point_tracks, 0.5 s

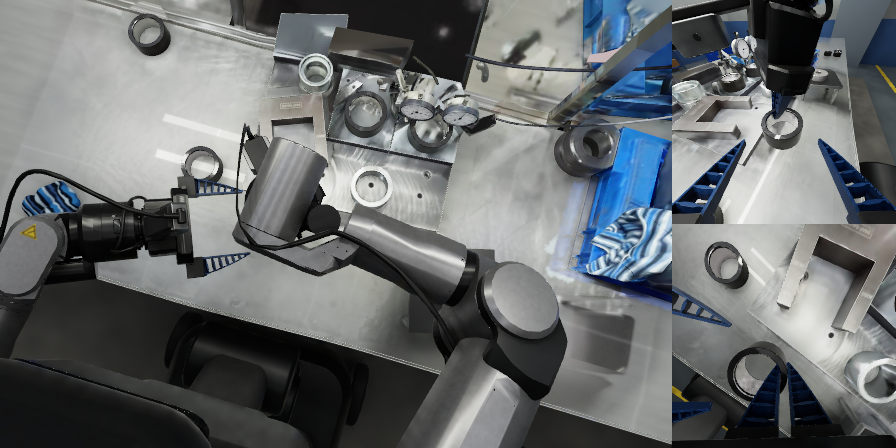R -80 -23 764, -8 -1 100, 88 -47 7, 9. L -163 -1 746, 93 -9 36, 15 98 -14, 101. Camera 881, 0 -14 -99
0: (287.4, 208.8, 0.645)
1: (281.7, 214.6, 0.763)
2: (296.9, 206.6, 0.765)
10: (161.2, 229.9, 0.703)
11: (242.5, 259.1, 0.738)
12: (234.1, 187.9, 0.754)

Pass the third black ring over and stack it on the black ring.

0: (287.2, 207.7, 0.643)
1: (283.9, 212.1, 0.762)
2: (294.4, 206.6, 0.764)
10: (189.5, 227.1, 0.720)
11: (267.7, 255.8, 0.755)
12: (258.9, 186.3, 0.771)
